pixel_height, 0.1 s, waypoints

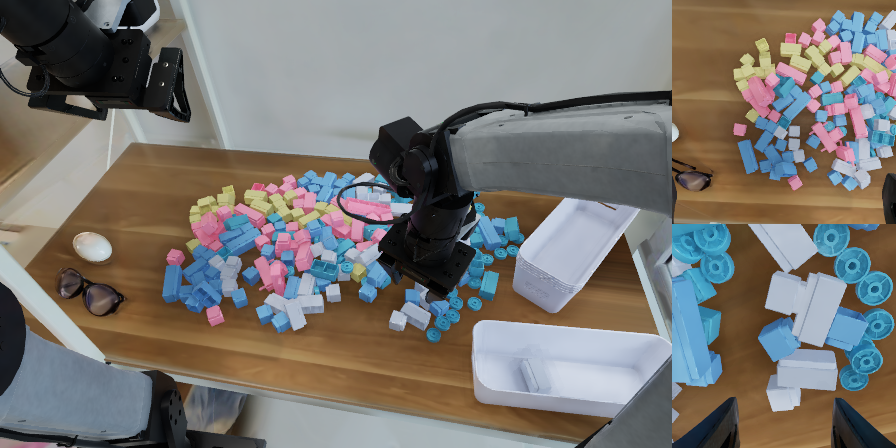R 79 487 339, -7 99 8, 80 11 -58, 47. L -231 244 414, 7 88 47, 99 0 -14, 98. Camera 559, -4 73 68, 100 6 0

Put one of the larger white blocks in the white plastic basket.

R417291066498501497503 L139109315
